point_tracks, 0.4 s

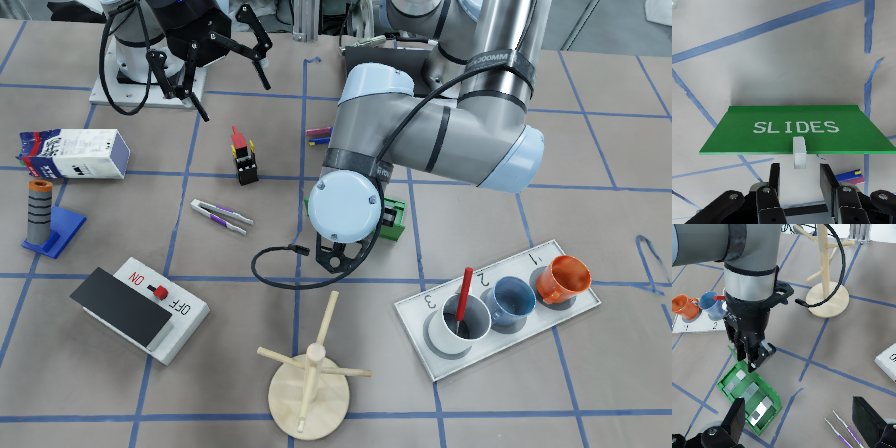R -133 -161 590, 37 76 54, -87 48 -8, 88. L 34 -30 762, 8 -5 100, -96 -27 7, 36. Camera 772, 8 -51 -86
0: (188.9, 14.9, 0.525)
1: (273.2, 86.7, 0.594)
2: (202.1, 123.5, 0.586)
10: (352.2, 207.3, 0.642)
11: (340.0, 202.4, 0.764)
12: (370.9, 211.1, 0.760)

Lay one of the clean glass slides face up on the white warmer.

0: (188.8, 14.9, 0.525)
1: (273.1, 86.7, 0.594)
2: (202.1, 123.5, 0.586)
10: (354.7, 193.1, 0.611)
11: (341.5, 190.8, 0.732)
12: (373.7, 199.7, 0.728)
